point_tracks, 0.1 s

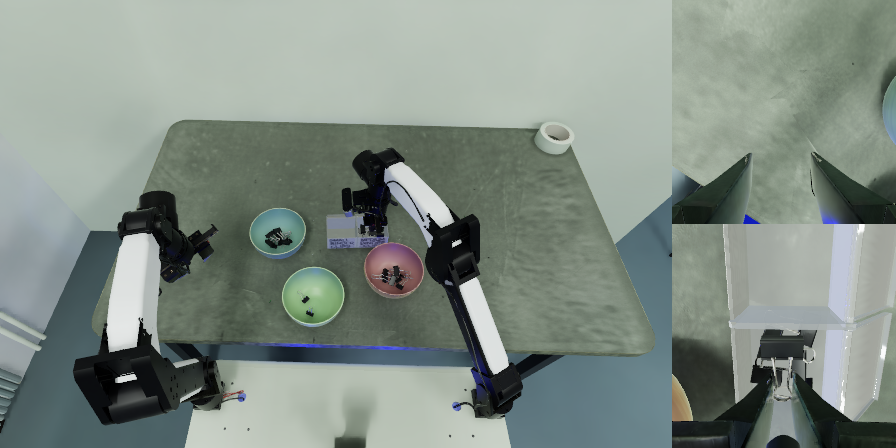R 96 7 1043, -6 59 80, -4 -80 59, 10. L -310 90 854, 0 35 94, 76 -61 23, 35. Camera 922, 1 -56 -83
0: (378.6, 197.8, 0.947)
1: (372.4, 231.3, 1.034)
2: (371.4, 222.2, 1.052)
10: (173.7, 248.9, 0.742)
11: (205.5, 257.0, 0.860)
12: (184.4, 272.9, 0.848)

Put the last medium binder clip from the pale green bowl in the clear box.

0: (376.2, 204.4, 0.969)
1: (369.1, 234.9, 1.060)
2: (368.4, 229.0, 1.071)
10: (173.7, 249.1, 0.742)
11: (205.4, 257.2, 0.860)
12: (184.6, 272.8, 0.848)
